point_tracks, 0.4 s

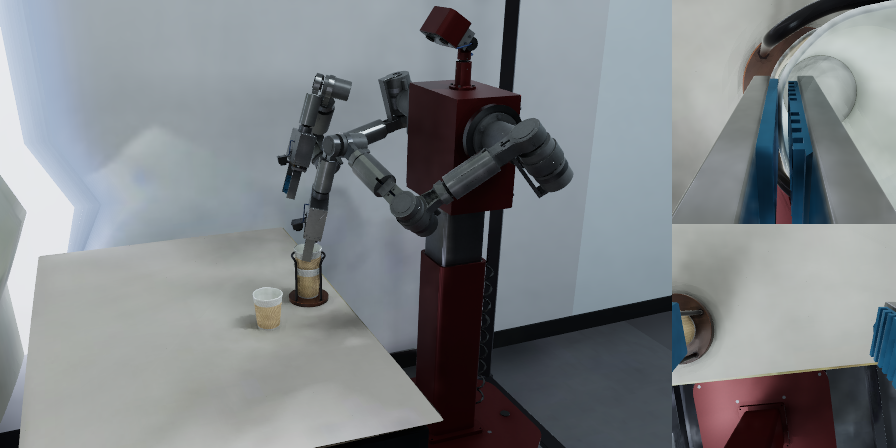R -127 -90 2043, -26 95 17, -20 -23 95, 74. L -72 77 1891, -21 87 44, 2 -45 89, 4. Camera 857, 0 -94 -34
0: (300.4, 148.1, 2.022)
1: (291.7, 194.2, 1.998)
2: (286.9, 187.7, 2.088)
10: (316.5, 212.8, 1.838)
11: (307.4, 252.6, 1.901)
12: (306.9, 257.1, 1.880)

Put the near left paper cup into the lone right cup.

0: (300.9, 148.7, 2.021)
1: (292.2, 194.8, 1.997)
2: (287.4, 188.3, 2.087)
10: (316.4, 220.3, 1.845)
11: (307.8, 257.6, 1.919)
12: (306.7, 266.9, 1.875)
